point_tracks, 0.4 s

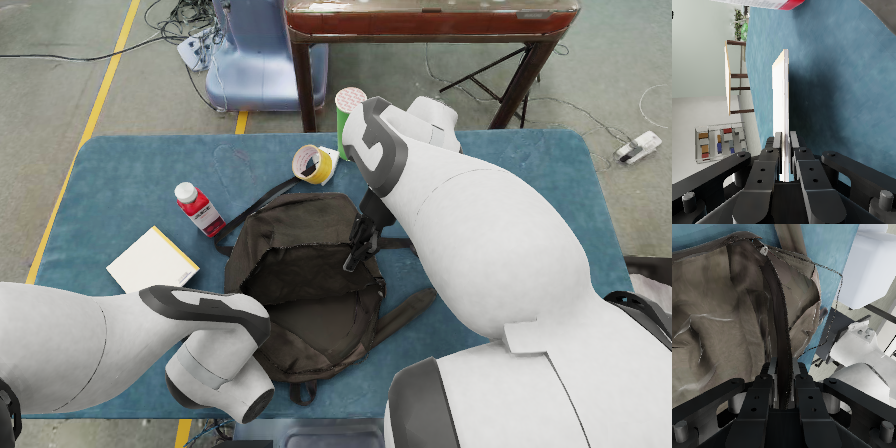R 30 72 742, -42 82 39, 11 47 -87, 10. L -353 164 808, -69 -42 59, 30 58 76, 6. Camera 861, -2 -39 -92
0: (379.0, 210.1, 0.695)
1: (349.8, 255.9, 0.756)
2: (352.0, 264.4, 0.729)
10: (199.8, 332.0, 0.738)
11: (177.4, 301.7, 0.818)
12: (169.8, 296.6, 0.798)

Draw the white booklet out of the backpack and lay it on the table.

0: (378.8, 210.2, 0.695)
1: (350.0, 257.4, 0.751)
2: (351.5, 263.1, 0.733)
10: (197.7, 330.6, 0.751)
11: (179.1, 303.5, 0.838)
12: (173.2, 299.1, 0.824)
